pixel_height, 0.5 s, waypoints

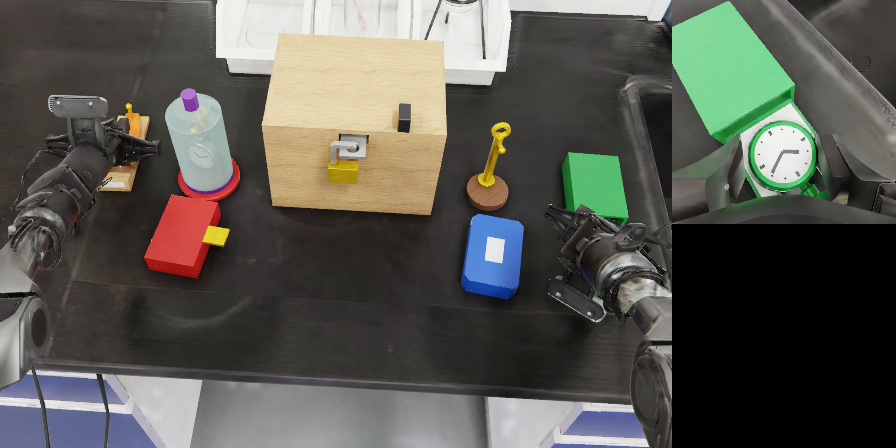R 382 783 511, 41 75 52, 77 2 -64, 50. L -341 768 714, 6 40 92, -100 0 7, 0. Camera 816, 0 82 57, 100 0 0

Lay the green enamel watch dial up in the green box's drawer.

R604239030501500500491 L119125049500500500500
